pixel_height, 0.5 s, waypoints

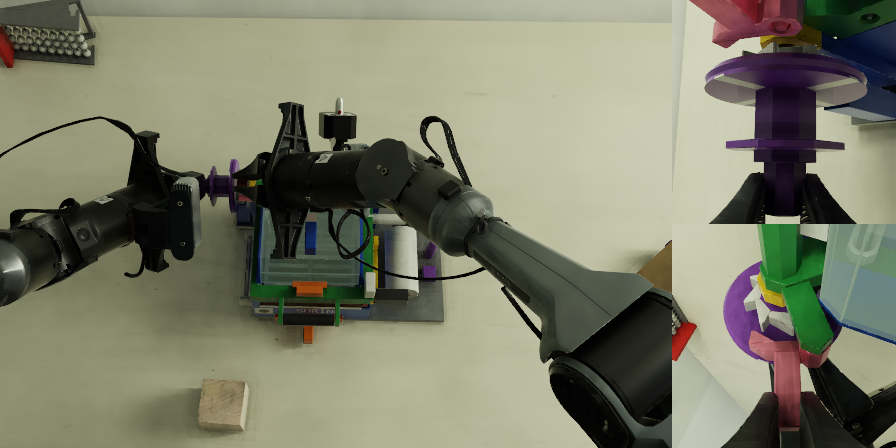R -74 691 365, -70 64 30, -4 39 -92, 11. L -146 750 390, 51 58 64, 0 74 -67, 17. Camera 849, 3 91 42, 100 -4 0

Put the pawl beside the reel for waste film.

R247183158500500500489 L197187099500500501483
